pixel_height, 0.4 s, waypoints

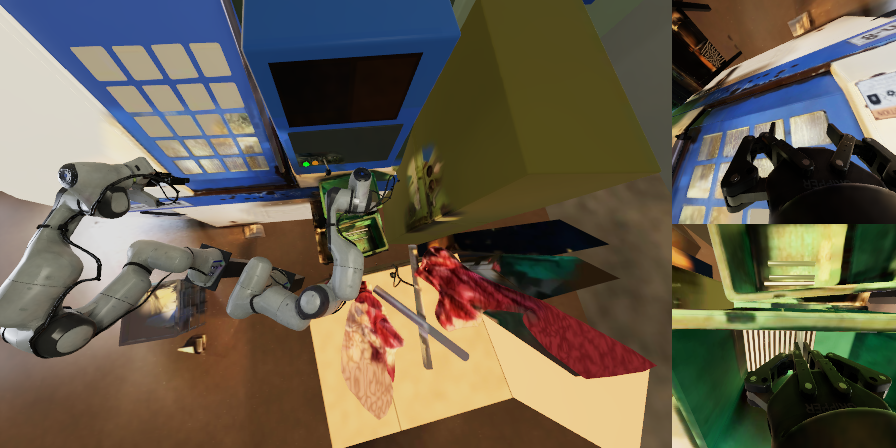R 91 983 351, -1 100 1, -98 -1 -22, 12. L -716 788 410, 14 89 44, -96 1 29, 88. Camera 1161, 0 97 24, 100 0 0

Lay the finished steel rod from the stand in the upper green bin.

R352206155498503499489
